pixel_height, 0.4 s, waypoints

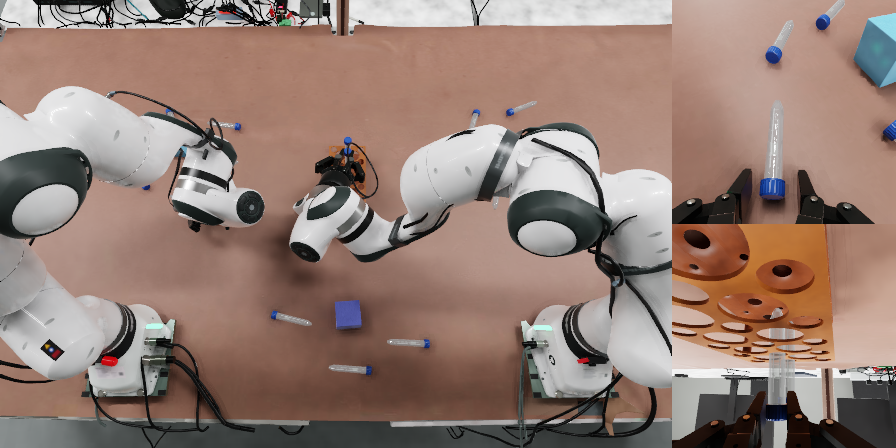R 20 942 543, 25 40 88, -97 3 26, 20. L -393 1028 427, -60 74 31, 46 0 89, 41. Camera 1045, -1 94 35, 100 1 0

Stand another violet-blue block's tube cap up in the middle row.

R346155101501499501515 L197208019499500500459
